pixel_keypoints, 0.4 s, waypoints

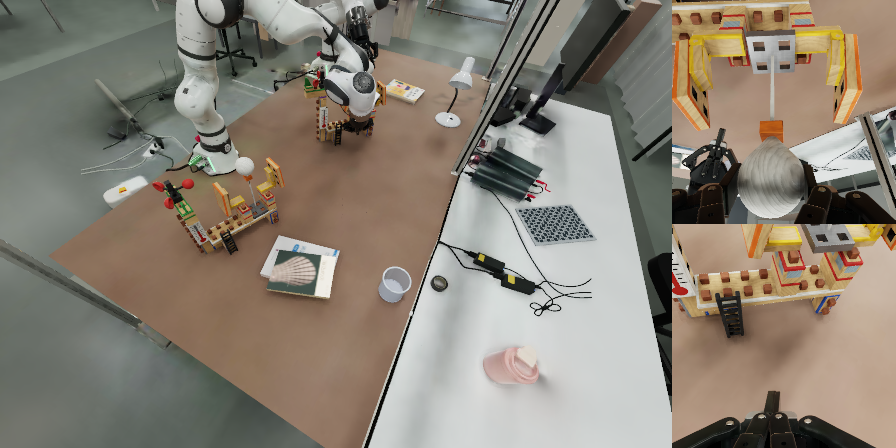R 94 -403 1168, 3 8 100, 98 -20 -2, 0. L 139 -691 1185, 27 95 17, 93 -30 22, 56. Camera 860, 6 -60 -80

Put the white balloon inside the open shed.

R523344500520364500523362500 L524233507535275504527278511
